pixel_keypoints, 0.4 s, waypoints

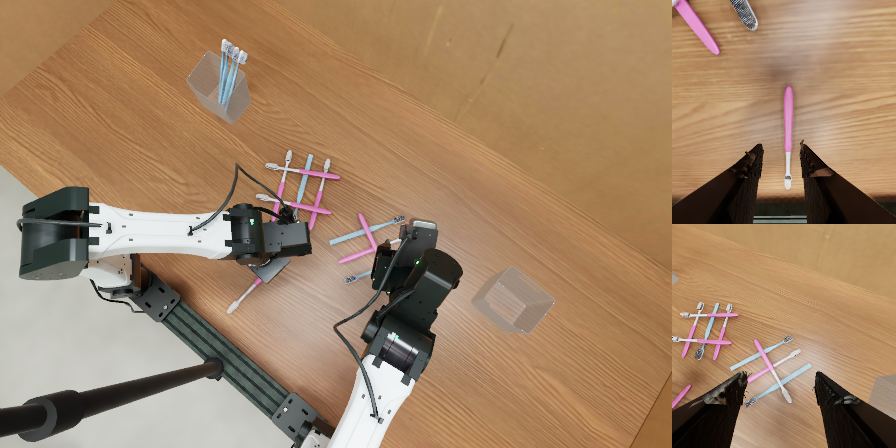R 121 44 745, 10 -50 86, 99 16 -2, 54. L -147 76 884, -3 24 97, 72 68 -14, 35. Camera 946, 1 -26 -97

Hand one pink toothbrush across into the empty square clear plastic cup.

R571601500545532500589542500 L428547534446576529426547530
